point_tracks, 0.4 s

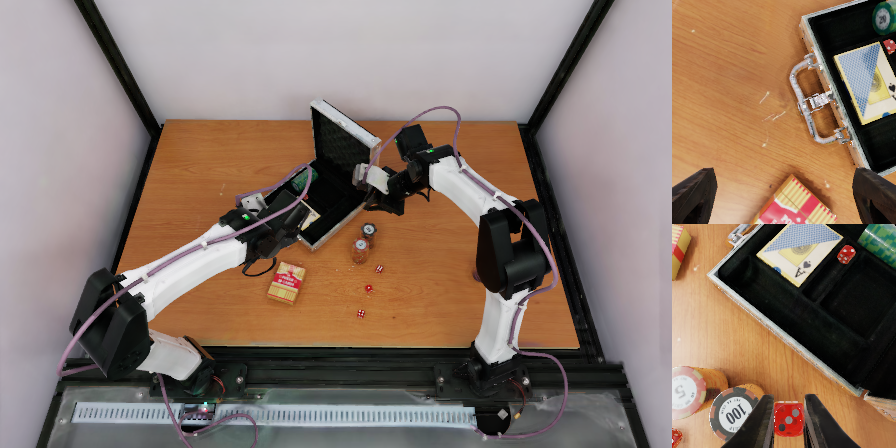R 78 -48 994, -60 32 73, 11 -87 48, 14. L -160 28 934, -18 -3 98, 90 -40 15, 72. Camera 952, -1 -52 -85
0: (405.0, 184.0, 0.907)
1: (368.1, 209.9, 0.986)
2: (369.2, 197.7, 1.002)
10: (265.0, 240.3, 0.816)
11: (283.5, 228.0, 0.941)
12: (245.2, 244.8, 0.927)

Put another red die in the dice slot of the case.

0: (370.0, 187.6, 0.905)
1: (339.8, 200.2, 1.004)
2: (342.8, 193.2, 1.011)
10: (247.2, 260.4, 0.780)
11: (278.1, 250.7, 0.901)
12: (236.7, 261.6, 0.899)
